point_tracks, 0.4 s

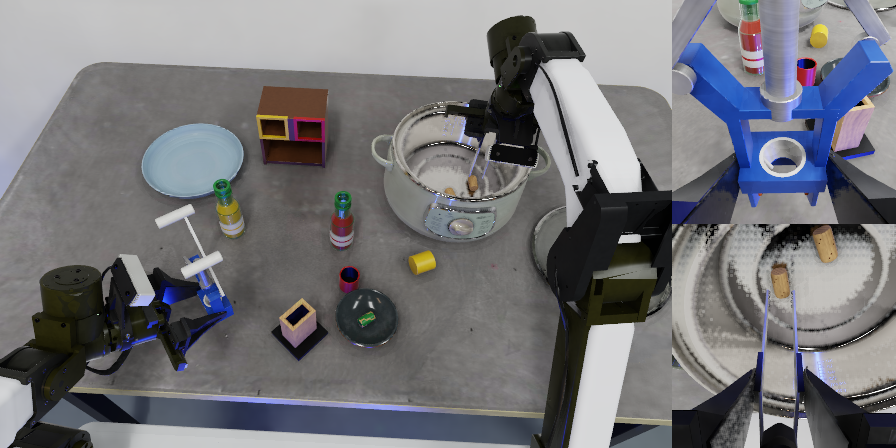R 253 -143 791, 7 22 97, -98 -18 11, 28. L -178 111 685, 76 -15 63, 54 68 -49, 46. Camera 726, 1 -58 -81
0: (511.3, 103.2, 0.674)
1: (505.3, 139.4, 0.788)
2: (475.7, 134.7, 0.793)
10: (123.3, 326.0, 0.609)
11: (220.9, 320.3, 0.669)
12: (201.5, 285.0, 0.701)

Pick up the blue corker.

0: (507.7, 107.8, 0.683)
1: (502.4, 142.7, 0.797)
2: (474.0, 138.3, 0.802)
10: (123.2, 325.9, 0.609)
11: (213.9, 307.4, 0.680)
12: (208.0, 296.7, 0.690)
